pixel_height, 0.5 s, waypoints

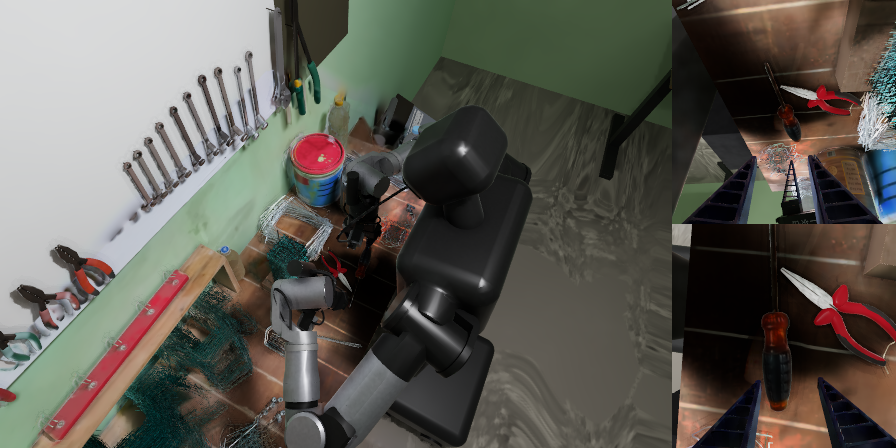R 81 1097 585, -3 94 -35, -95 8 31, 46. L 0 1000 397, 23 91 34, -83 0 56, 42. Camera 1211, 0 85 53, 100 0 0

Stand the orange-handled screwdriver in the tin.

R361263056500498500500 L321307202509499494499
